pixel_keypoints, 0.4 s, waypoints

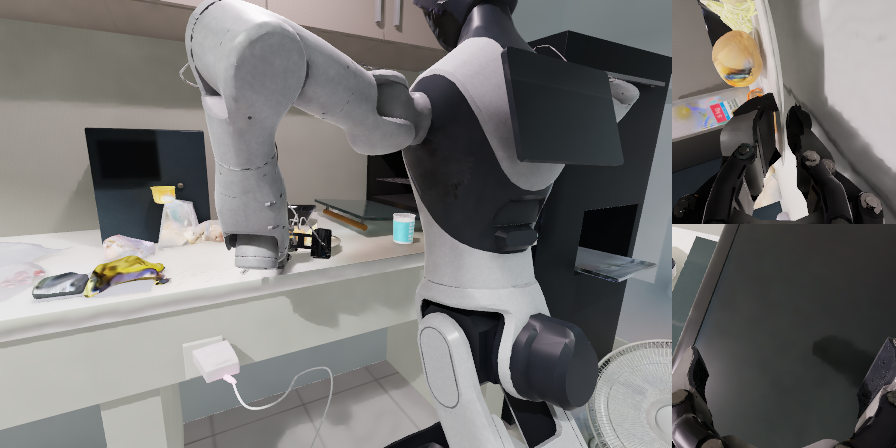R 415 -408 1232, -53 43 73, 77 -14 63, 120. L -126 72 834, 7 17 98, -3 99 -17, 5. Camera 279, 0 -98 -22

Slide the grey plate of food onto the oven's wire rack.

L438543492451539498450528492
